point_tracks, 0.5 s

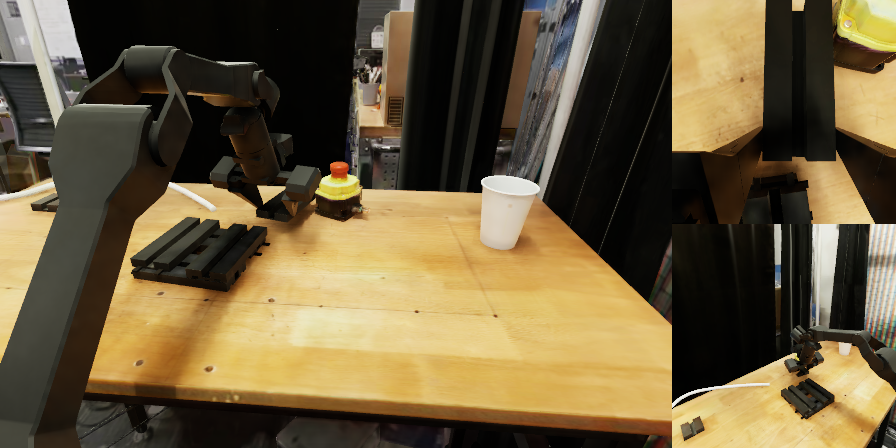R -111 -30 704, 14 66 74, 93 16 -32, 59. Camera 325, 1 -90 -43
0: (256.2, 155.3, 0.616)
1: (256.4, 204.3, 0.717)
2: (294.9, 210.8, 0.692)

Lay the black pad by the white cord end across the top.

0: (249.7, 145.6, 0.585)
1: (260.9, 199.5, 0.680)
2: (280.6, 202.8, 0.668)
